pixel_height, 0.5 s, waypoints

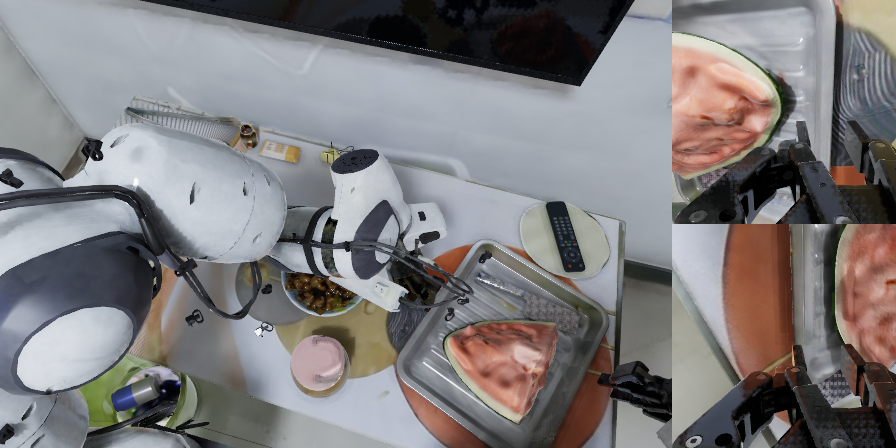R 466 849 132, -37 88 29, -70 -47 54, 32. L 153 848 284, 37 88 -29, -70 47 54, 33. Camera 951, 0 89 46, 100 0 0

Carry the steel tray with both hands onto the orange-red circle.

R638388158499501500556 L418288159500500500555
